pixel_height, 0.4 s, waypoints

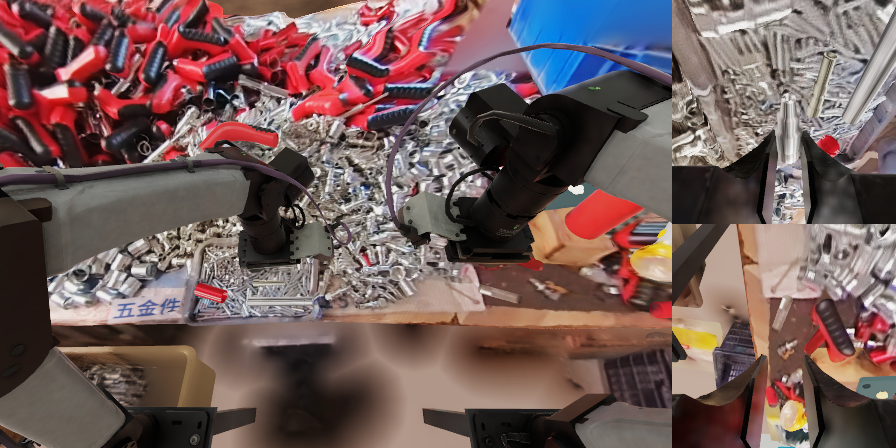R 219 413 183, -5 100 -3, -1 3 100, 28. L -153 533 218, -3 100 -3, 8 -3 -100, 18. Camera 598, -1 87 50, 100 1 0

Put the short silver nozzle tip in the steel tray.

R485254186500500500499 L265262055503499498482
